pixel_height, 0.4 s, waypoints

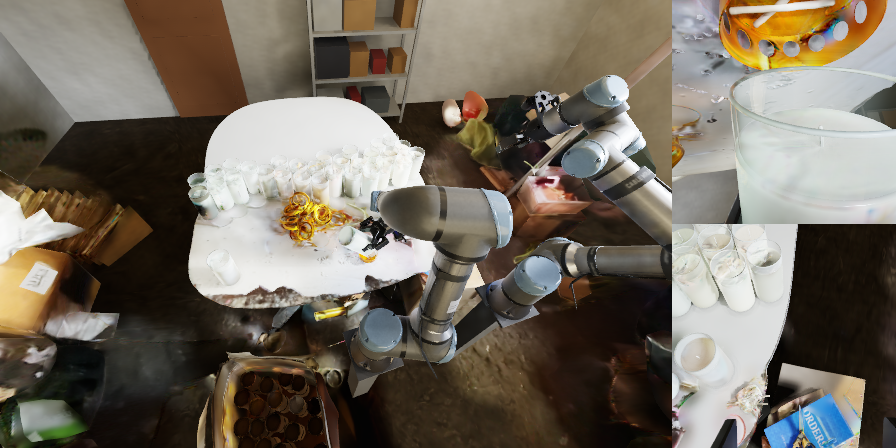R 585 590 786, -17 87 46, 95 2 32, 88. L 88 907 609, -82 44 -37, 34 -15 -93, 79. Camera 1023, 0 79 61, 100 0 0

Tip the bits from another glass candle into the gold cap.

L360243117499500504460
